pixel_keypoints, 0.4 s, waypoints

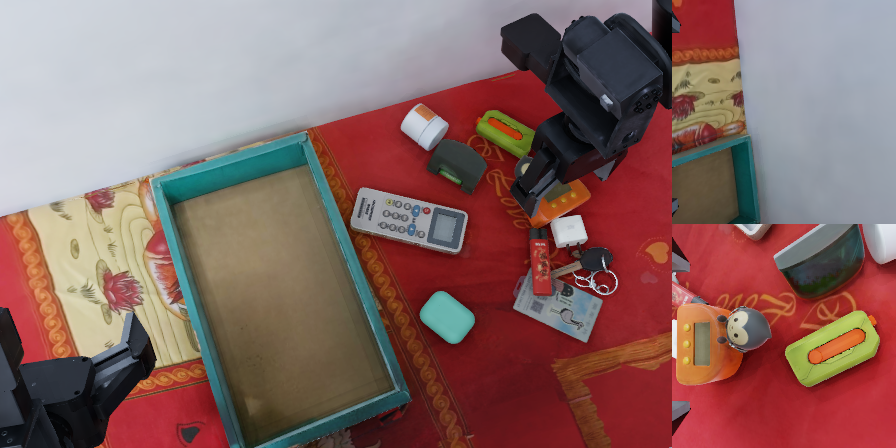R 254 -36 849, 5 50 86, 88 -43 20, 91. L -228 85 645, -11 -54 83, 99 -15 3, 107. Camera 840, 0 -35 -94

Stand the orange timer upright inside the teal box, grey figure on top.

R732329517682477504766411501
